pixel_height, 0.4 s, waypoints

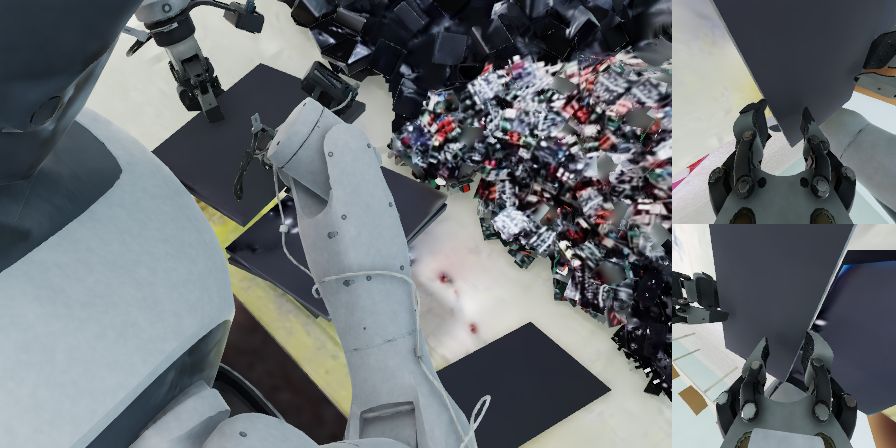R -74 834 477, -26 85 45, 81 45 -38, 47. L -180 842 573, 29 85 -43, 42 -52 -74, 41. Camera 987, 0 91 42, 100 0 0

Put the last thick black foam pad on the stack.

R333214154500498501497 L264158150498501497498
